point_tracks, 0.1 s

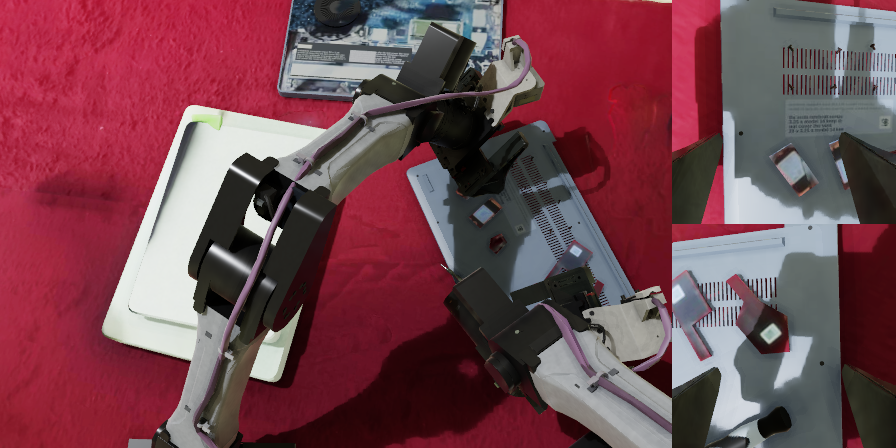R 284 130 830, 68 -13 72, 35 92 -16, 87. L 201 -86 916, 76 14 64, 32 77 -55, 87. Camera 881, -7 -35 -93
0: (520.3, 356.7, 0.743)
1: (550.0, 288.8, 0.838)
2: (585.0, 371.5, 0.822)
10: (424.3, 141.7, 0.839)
11: (502.0, 189.9, 0.886)
12: (467.0, 133.0, 0.945)

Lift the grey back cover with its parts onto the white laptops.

0: (515.5, 339.6, 0.733)
1: (545.9, 266.5, 0.823)
2: (575.7, 350.2, 0.818)
10: (432.2, 149.1, 0.824)
11: (514.0, 201.7, 0.861)
12: (481.0, 144.8, 0.926)
